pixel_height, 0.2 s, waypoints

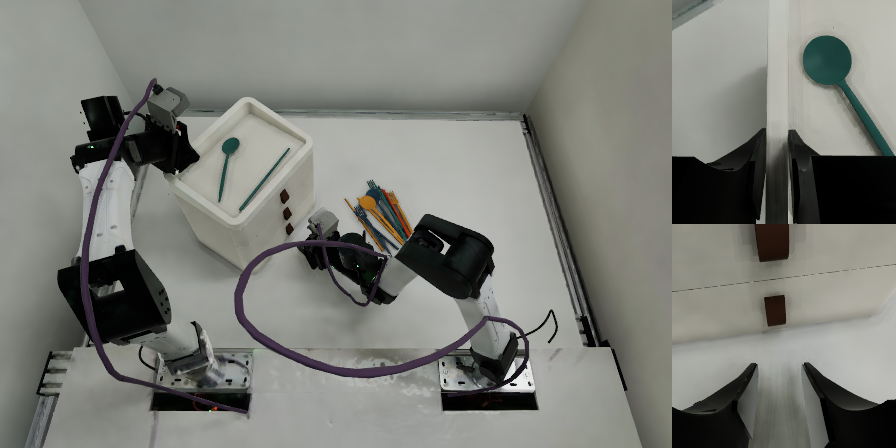R -54 920 481, -71 25 65, 68 0 74, 33. L -293 697 575, 48 52 70, 83 -2 -56, 16. Camera 964, 2 87 50, 100 -2 0

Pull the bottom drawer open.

R306241046501500501501 L191152266500500500484
